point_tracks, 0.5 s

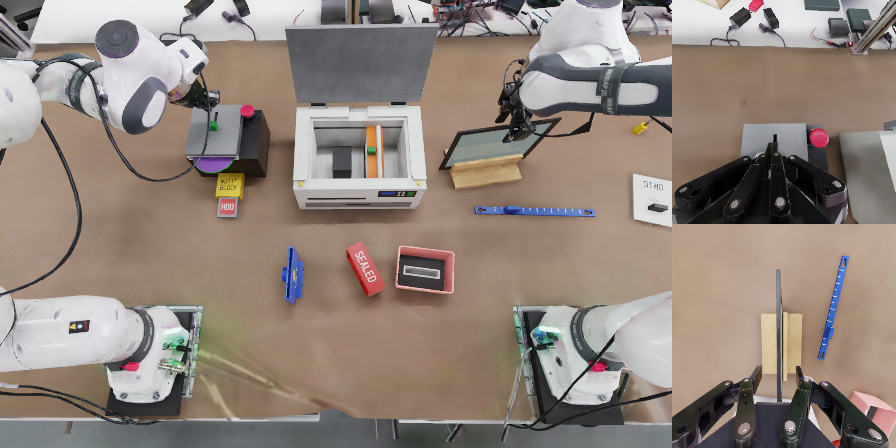R 426 -238 868, 3 36 93, 14 92 -36, 55. L -337 -308 898, 4 -4 100, 100 0 -4, 1. Camera 938, -2 -32 -95
0: (526.9, 97.1, 0.756)
1: (499.0, 118.3, 0.881)
2: (508.3, 142.6, 0.855)
10: (186.1, 91.0, 0.779)
11: (211.6, 107.1, 0.898)
12: (203.9, 107.1, 0.899)

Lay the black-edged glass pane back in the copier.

0: (527.9, 97.1, 0.753)
1: (499.6, 118.3, 0.879)
2: (509.1, 142.9, 0.852)
10: (186.1, 91.1, 0.779)
11: (211.5, 107.1, 0.898)
12: (204.0, 107.2, 0.899)
